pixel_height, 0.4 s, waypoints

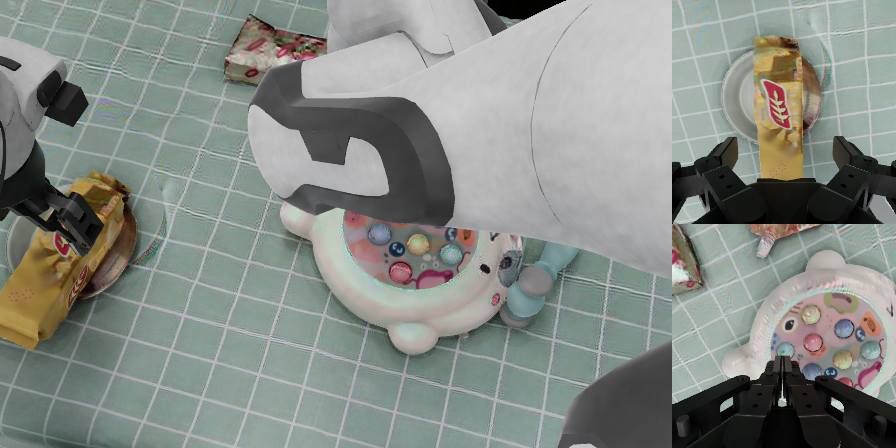R 36 727 411, 0 100 2, 77 2 -64, 1. L -280 729 345, 1 100 0, 91 -1 -41, 85. Camera 842, 0 90 43, 100 0 0

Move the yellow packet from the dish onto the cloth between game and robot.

R382169121497499500499 L044224109500500501500
